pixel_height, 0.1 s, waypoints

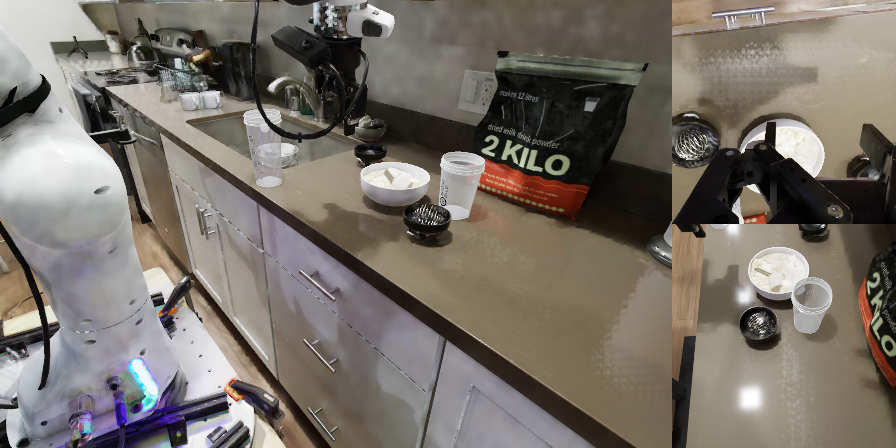R 6 201 731, -1 98 21, -53 -18 83, 73. Camera 415, 0 51 86, 100 0 0

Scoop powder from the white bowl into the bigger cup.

R371130190498490493471
